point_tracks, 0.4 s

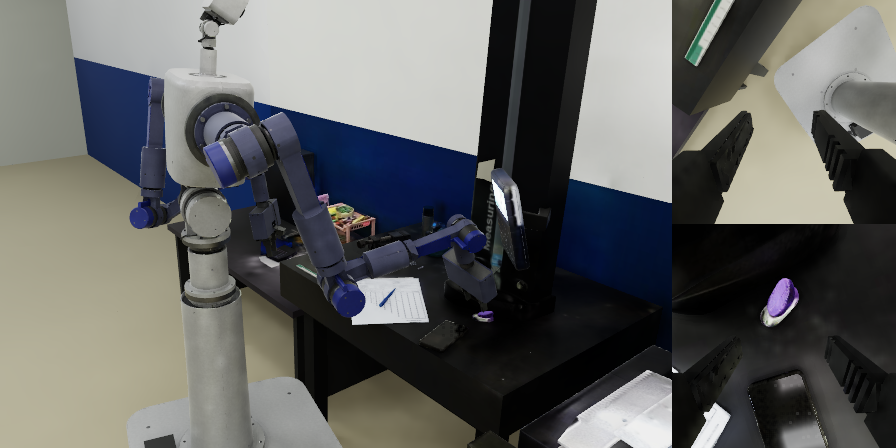R 381 211 1657, 30 74 60, 52 40 -75, 55. L -205 83 1938, 15 94 31, -21 34 -92, 38. Base. Camera 845, 0 -94 -34
0: (468.6, 271.0, 1.585)
1: (466.4, 294.8, 1.686)
2: (485.7, 308.5, 1.629)
10: (264.7, 214.5, 1.901)
11: (268.7, 253.5, 1.912)
12: (274.4, 246.7, 1.965)
base: (0.000, 0.000, 0.000)

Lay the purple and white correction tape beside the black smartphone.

0: (473.0, 272.3, 1.603)
1: (472.2, 295.1, 1.704)
2: (490.2, 309.0, 1.647)
base: (0.000, 0.000, 0.001)
